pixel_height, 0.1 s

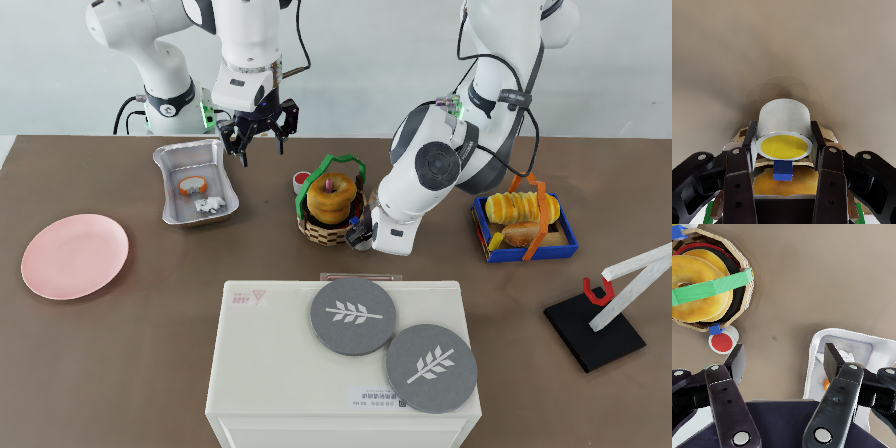R -114 691 663, -1 100 -2, -89 -1 -46, 66. L 79 856 607, -24 92 29, -77 0 -64, 45. Camera 887, 2 80 59, 100 -3 0

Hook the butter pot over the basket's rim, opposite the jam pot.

R262155196500500500501 L360237023501501500466
